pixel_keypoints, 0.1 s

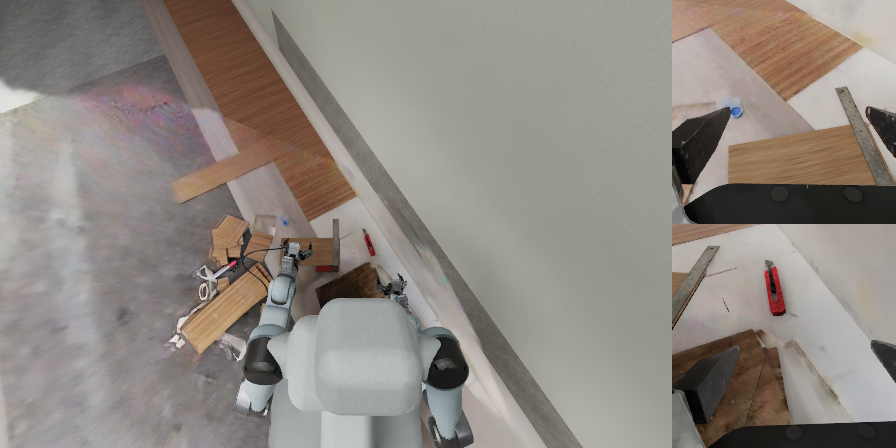R 252 249 1366, -12 -55 82, 99 -14 5, 101. L -166 74 1282, 12 -58 80, 99 16 -2, 101. Camera 1481, 0 -34 -94

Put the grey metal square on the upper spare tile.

L458551503478529503452521503
